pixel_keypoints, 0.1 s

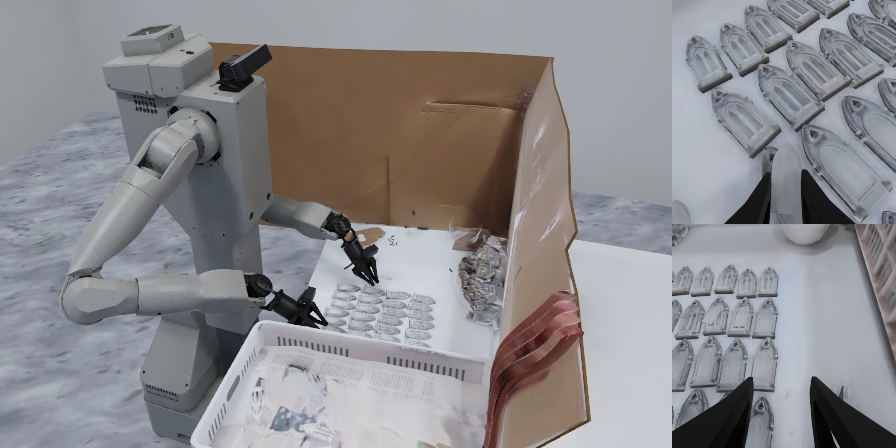R -39 288 1670, 84 52 13, -26 62 -74, 37. L 124 188 1959, 54 84 -9, -76 44 -49, 18. Camera 1306, 0 -83 -56

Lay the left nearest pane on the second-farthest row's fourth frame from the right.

R450622500489641502483668498 L518537498536586498541579496
